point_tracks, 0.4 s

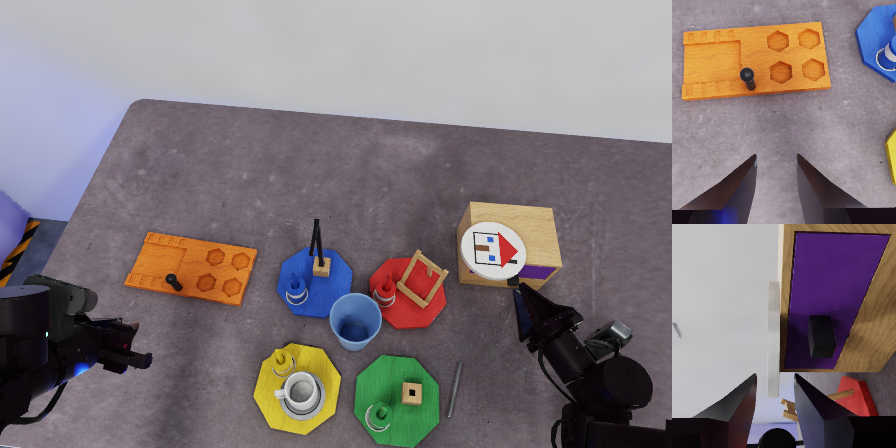R 306 114 710, -41 -78 47, 1 51 86, 25. L -294 143 597, 15 -6 99, 97 22 -14, 25. Camera 782, -1 -51 -86
0: (569.6, 360.8, 0.654)
1: (526.4, 287.7, 0.691)
2: (516.5, 298.0, 0.729)
10: (55.5, 359.7, 0.479)
11: (139.2, 331.5, 0.594)
12: (109.8, 323.2, 0.600)

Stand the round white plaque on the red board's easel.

0: (561.6, 347.3, 0.663)
1: (519.4, 276.0, 0.700)
2: (510.1, 286.6, 0.738)
10: (55.5, 359.7, 0.479)
11: (139.3, 331.6, 0.594)
12: (109.7, 323.3, 0.600)
